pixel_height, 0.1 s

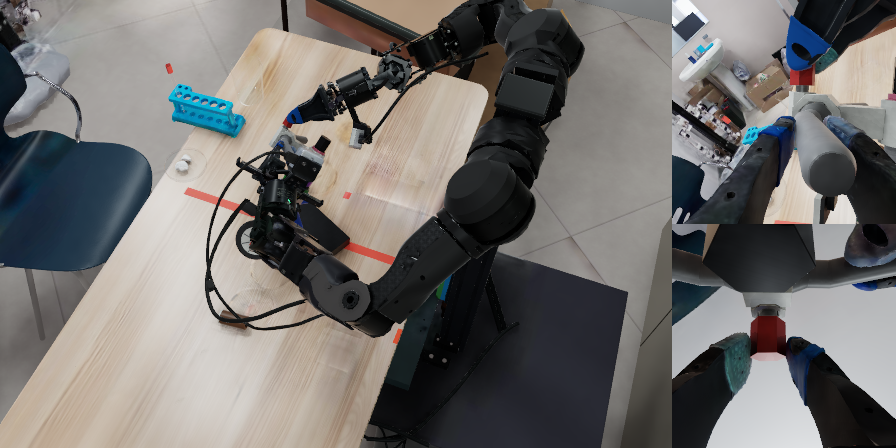R -78 954 867, -91 33 -25, -2 -64 -77, 19. L -88 957 800, 4 8 100, 80 59 -8, 15. Camera 1240, 0 83 56, 100 0 0

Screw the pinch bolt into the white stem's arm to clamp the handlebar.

R292118286500500500514 L286149282500501500485
